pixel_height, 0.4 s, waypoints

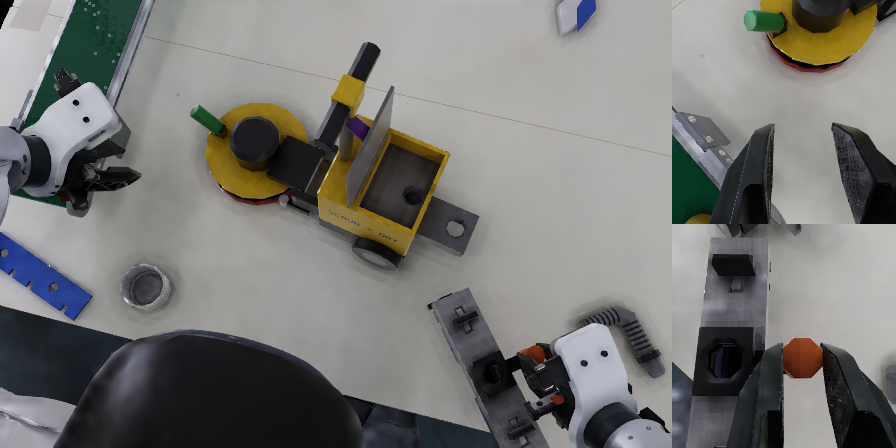R 201 653 50, -32 72 62, 91 6 40, 19. L -227 633 255, 48 82 32, 56 -1 -83, 32. Camera 761, 0 96 28, 100 0 0

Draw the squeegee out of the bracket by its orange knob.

R408333104506434499488 L127162128500500500499
